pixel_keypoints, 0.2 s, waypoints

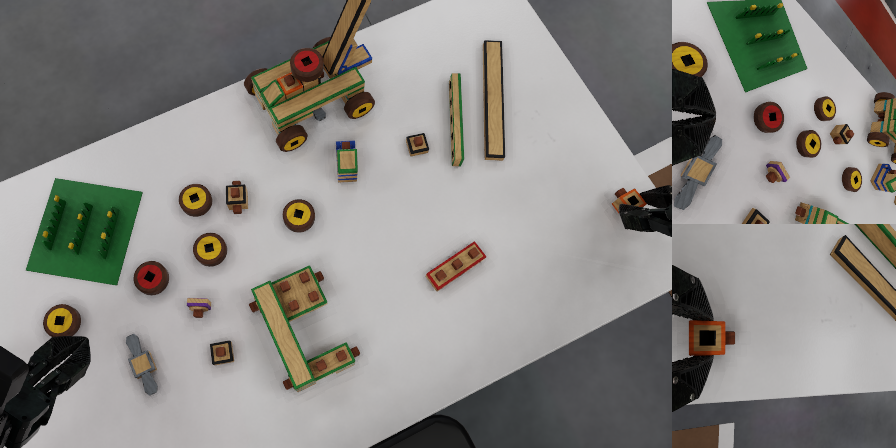R 469 -31 1028, -24 -14 96, 87 -47 15, 31. L -351 167 897, 27 -37 89, 84 54 -3, 0. Camera 1004, 0 -31 -95

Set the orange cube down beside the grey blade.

R851485500790474502800465497 L187760500254687500241675500
